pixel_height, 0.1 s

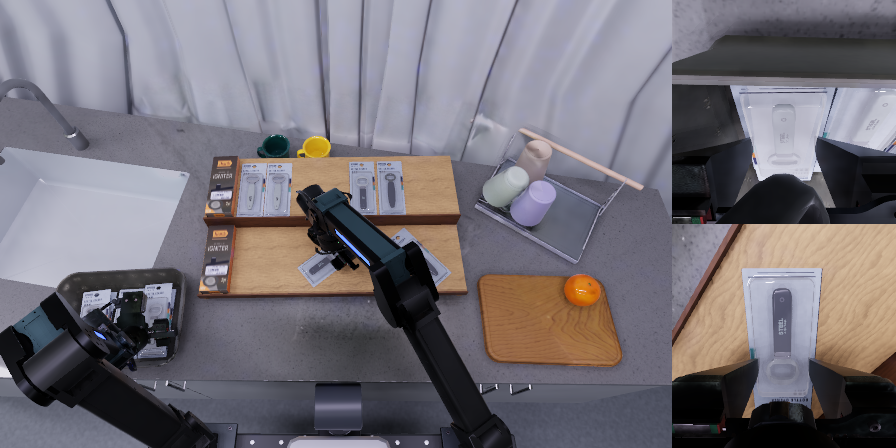R -21 974 434, 3 100 4, -63 -1 78, 49. L -444 992 258, -4 86 51, -100 0 -8, 51. Camera 1035, -1 88 47, 100 1 0

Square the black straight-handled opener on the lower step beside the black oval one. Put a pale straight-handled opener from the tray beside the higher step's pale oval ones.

R333256058500500499457 L152328041499499500460
